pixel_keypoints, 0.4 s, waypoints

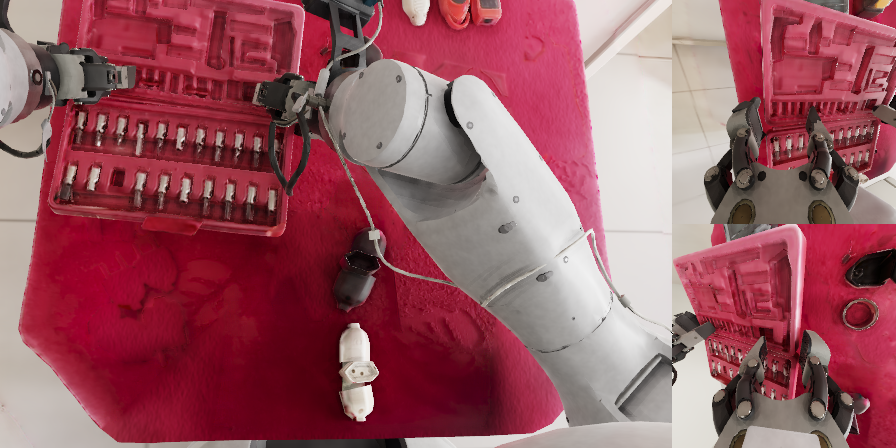R -60 -132 676, -51 -25 82, 82 15 55, 46. L -244 -152 648, 14 -24 96, 99 2 -14, 58. Camera 707, 17 -25 -95

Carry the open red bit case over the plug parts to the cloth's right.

R553330482460302482508321481 L267285493361282493294282495
